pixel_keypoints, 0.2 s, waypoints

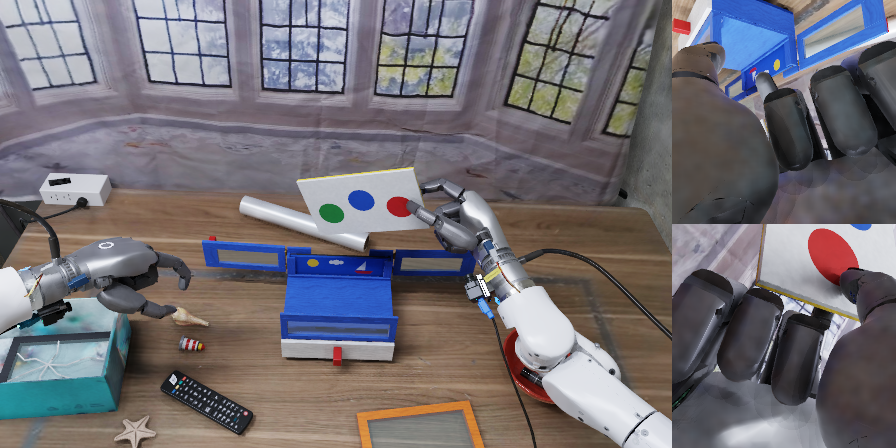R 119 -39 895, -95 -23 21, -31 60 -73, 5, tips -40 -154 231, -40 -166 230, -17 -140 136, 2 -141 135, 18 -144 125. L -252 115 893, 42 59 69, 26 -81 53, 31, tips -61 144 228, -59 183 227, -28 144 137, -6 148 132, 11 151 128. Camera 918, 3 -72 -69

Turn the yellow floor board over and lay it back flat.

R649503534577469531575477533t500500500i500499500 L289555495343587506328633510t500500500i500500500m500500500l500500500
